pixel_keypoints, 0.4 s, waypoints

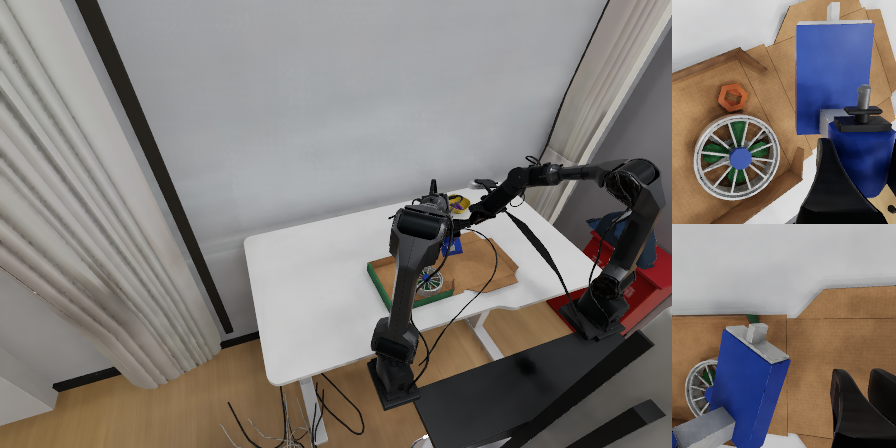R 463 -11 1151, -33 55 76, 91 -2 41, 16. L 346 42 1062, 41 41 81, 91 -23 -34, 34. Camera 961, -1 -73 -69

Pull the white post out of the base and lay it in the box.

R659465471628498468640507459 L599508496614528496605543476
